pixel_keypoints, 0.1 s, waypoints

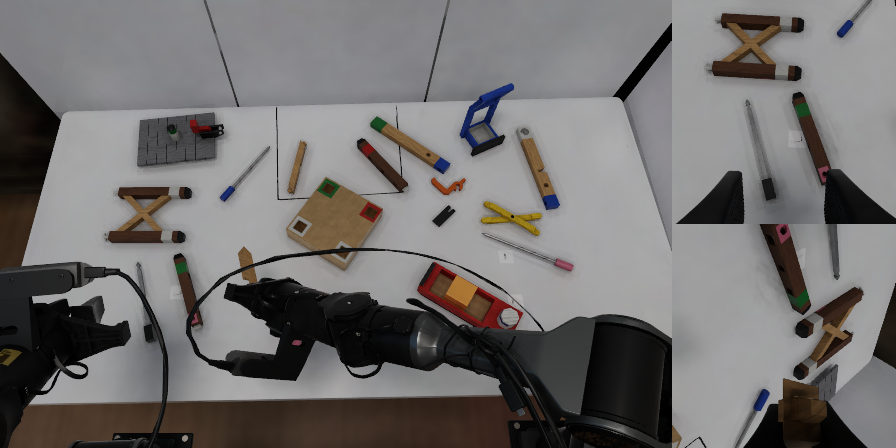R -116 101 720, -63 -7 78, -74 -26 -62, 12. L -306 99 594, -3 -29 96, 100 -6 1, 34. Camera 861, -2 -43 -90

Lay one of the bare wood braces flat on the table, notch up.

R512629469449617446441607456 L229605544306552536267541538
